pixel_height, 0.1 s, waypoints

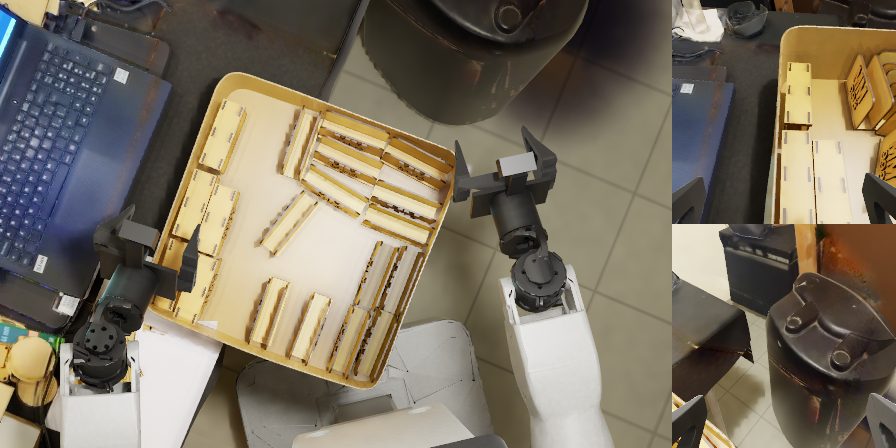R 213 1273 195, -20 38 90, 98 1 21, 89. L -227 1273 86, 26 55 79, 95 0 -31, 90. Camera 1466, 0 100 7, 100 0 0

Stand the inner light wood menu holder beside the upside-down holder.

R492142193500500500499 L193231193487550510476
